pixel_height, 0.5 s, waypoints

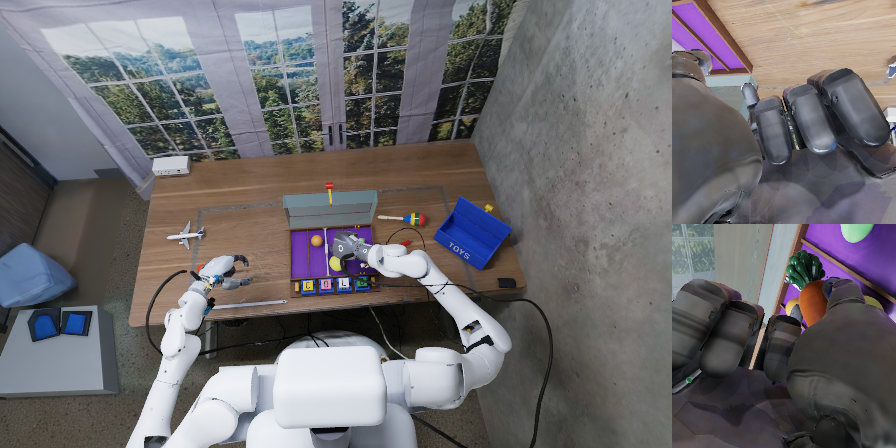R 39 1212 619, 17 76 63, 92 11 -37, 28, tips -44 -149 241, -43 -187 242, -15 -141 140, 8 -146 132, 23 -149 128. L -291 1163 496, 40 90 15, -35 0 94, 40, tips -65 136 233, -64 183 232, -27 144 136, -6 144 133, 13 147 129. Camera 1353, 0 86 51, 100 0 0

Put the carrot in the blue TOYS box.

R406241145488549487472 L247273190500500500503t500501500i500499500
